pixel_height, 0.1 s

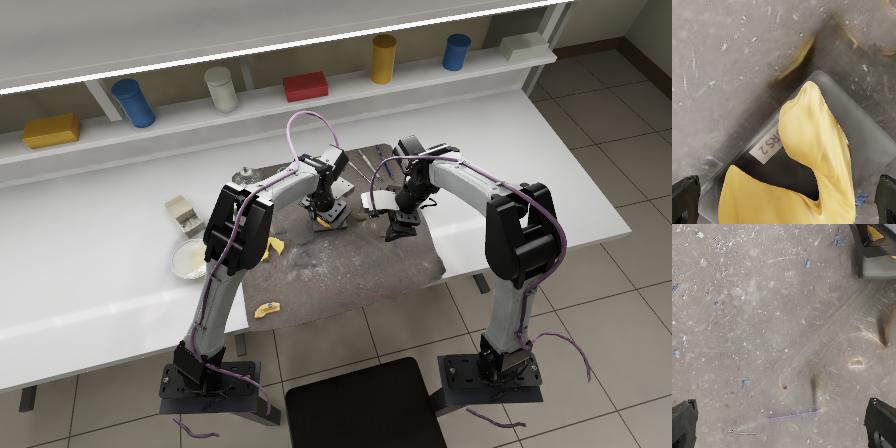R 113 797 487, -41 91 -7, -14 2 99, 76. L -34 874 561, 11 98 14, 78 0 -63, 78. Camera 908, -1 85 52, 100 1 0

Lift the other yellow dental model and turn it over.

R386225111500500500501 L326213060500499500501
